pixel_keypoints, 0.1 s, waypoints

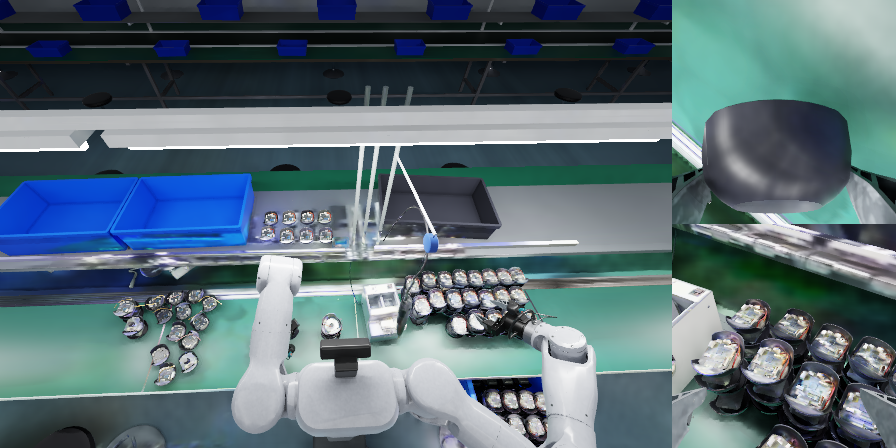R 513 291 972, -42 -19 89, 85 -43 31, 82. L -193 419 1153, 13 6 99, -74 67 6, 66. Camera 1226, 1 -63 -77

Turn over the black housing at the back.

L439663505450661501459639500
